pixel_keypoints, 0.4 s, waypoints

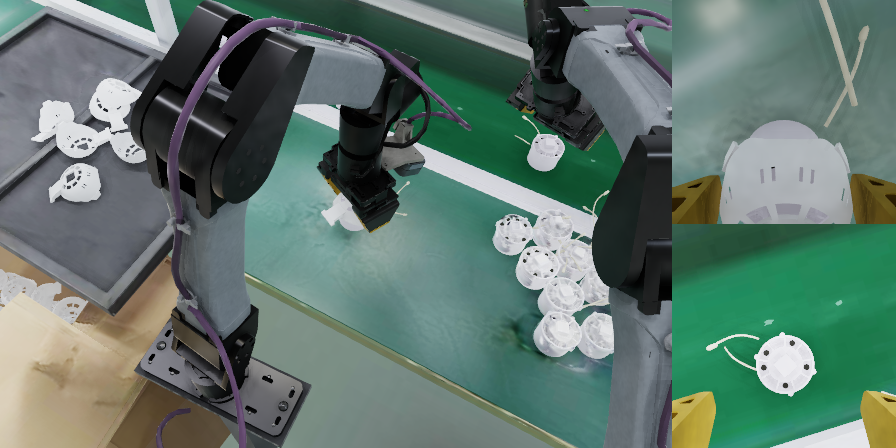R 321 -150 802, 37 18 91, 69 60 -40, 72. L 29 -28 807, -1 56 83, 56 69 -46, 61. Camera 698, 0 -54 -84

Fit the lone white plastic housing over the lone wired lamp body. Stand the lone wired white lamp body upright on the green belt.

R719295500693320501748372499 L524397513535502514506451510
